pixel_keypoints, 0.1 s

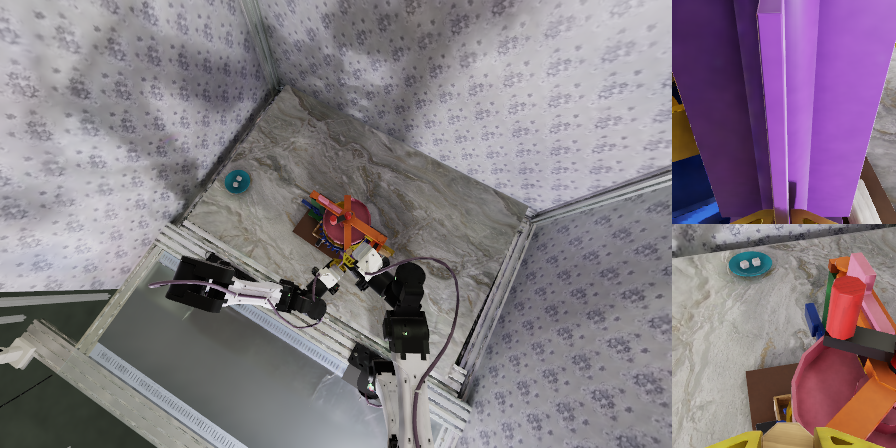R 37 76 660, -65 -54 53, 71 -69 16, 15. L 18 127 829, 68 -62 40, 72 68 -16, 3. Camera 942, 0 -23 -97

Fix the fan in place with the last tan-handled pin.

R549590506511548507517540503 L480598500507560501504557499
